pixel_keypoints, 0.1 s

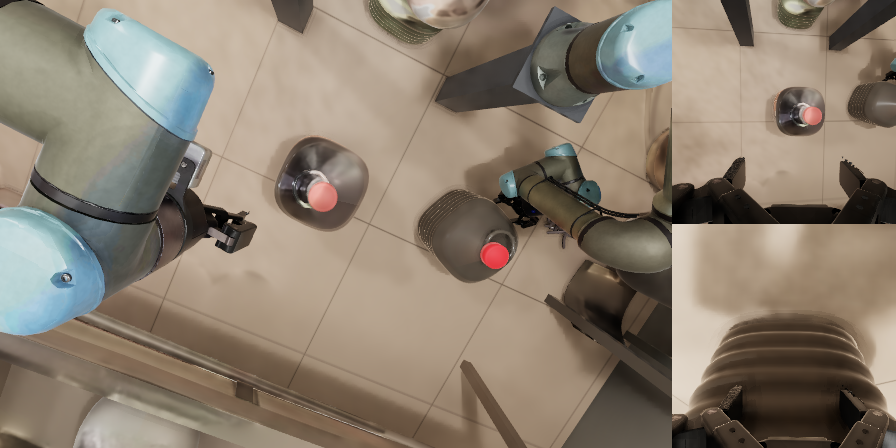R 570 -41 1432, -46 15 87, 64 74 21, 88. L -164 -27 544, 6 -17 98, 90 43 2, 87. Camera 1531, 5 22 -97

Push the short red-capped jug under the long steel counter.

R692478497653470497671504497 L335492500414497500337443500
